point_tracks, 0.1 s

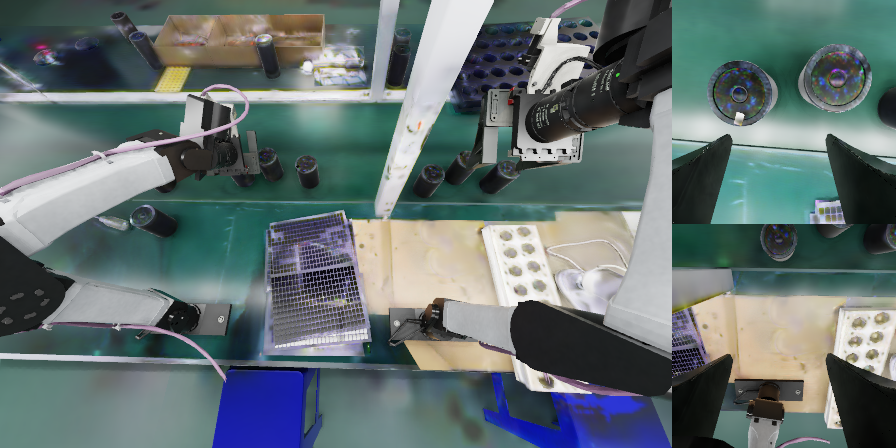R 281 -109 388, 0 -8 100, 100 1 0, 87. L -262 -160 615, -5 -33 94, 100 -5 3, 86. Camera 618, -2 -37 -93
0: (567.8, 142.2, 0.269)
1: (465.9, 161.6, 0.388)
2: (527.0, 162.0, 0.388)
10: (222.8, 170.9, 0.502)
11: (260.8, 165.6, 0.617)
12: (222.0, 167.3, 0.613)

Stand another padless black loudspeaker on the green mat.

0: (567.8, 142.1, 0.269)
1: (465.9, 161.5, 0.388)
2: (527.1, 161.9, 0.388)
10: (245.8, 159.0, 0.510)
11: (276.3, 152.4, 0.624)
12: (237.8, 157.5, 0.618)
